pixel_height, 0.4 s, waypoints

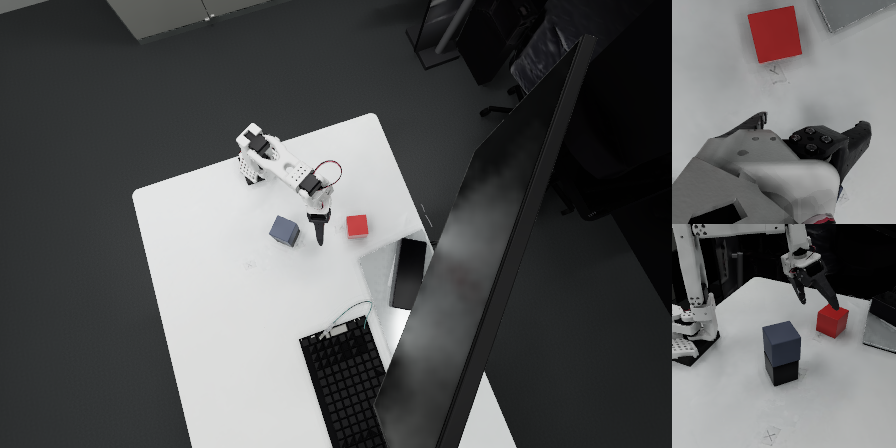R -25 767 182, 14 98 -12, -10 -11 -99, 77. Camera 871, 0 98 21, 100 0 0

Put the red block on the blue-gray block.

R357217075499478498501
